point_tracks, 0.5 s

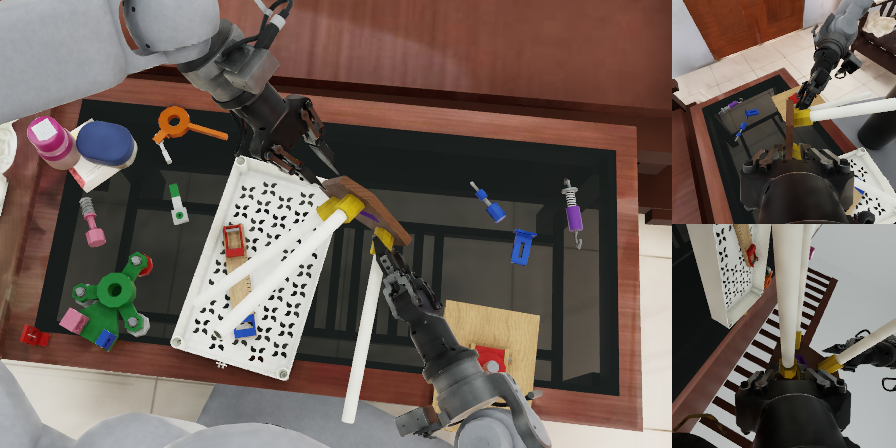R 61 26 990, -43 -82 39, -47 -17 -86, 25. L -11 -59 951, 53 54 66, -58 80 -18, 25. Camera 1193, 0 -29 -96
0: (424.8, 322.2, 0.943)
1: (388.8, 246.0, 1.009)
2: (374.5, 241.1, 0.970)
10: (272.3, 118.0, 0.872)
11: (317.3, 191.3, 0.947)
12: (337.7, 163.7, 0.955)

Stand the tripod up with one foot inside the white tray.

0: (424.9, 322.2, 0.943)
1: (385.0, 244.7, 0.999)
2: (378.6, 242.6, 0.981)
10: (283.0, 125.5, 0.883)
11: (327.5, 196.3, 0.959)
12: (347.8, 169.3, 0.965)
